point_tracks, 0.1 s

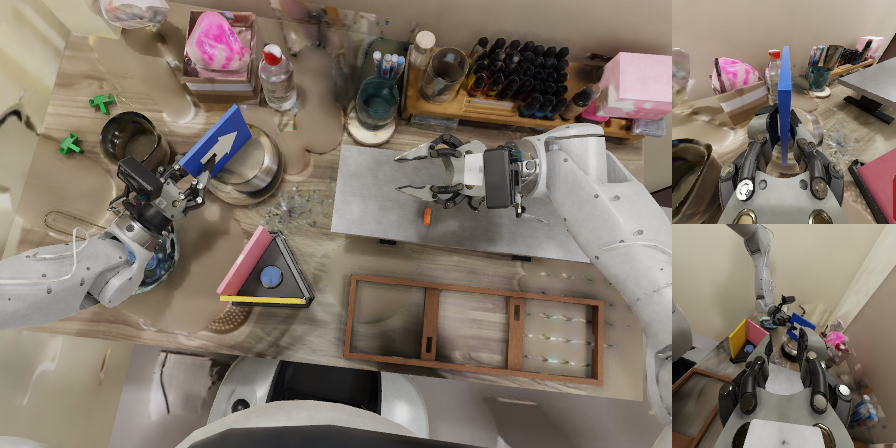R 88 -67 638, -99 7 -9, -6 -99 -8, 34. L -221 -108 810, 63 -76 15, 77 63 -11, 9. Camera 913, 0 -17 -99
0: (487.7, 168.8, 0.648)
1: (402.5, 194.1, 0.640)
2: (400.5, 153.7, 0.635)
10: (158.3, 213.9, 0.792)
11: (213.0, 165.9, 0.808)
12: (200.6, 155.7, 0.811)

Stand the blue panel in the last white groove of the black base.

0: (481.5, 131.8, 0.626)
1: (394.8, 168.9, 0.644)
2: (388.4, 128.6, 0.626)
10: (157.1, 214.7, 0.789)
11: (210.4, 165.2, 0.805)
12: (201.7, 158.0, 0.807)
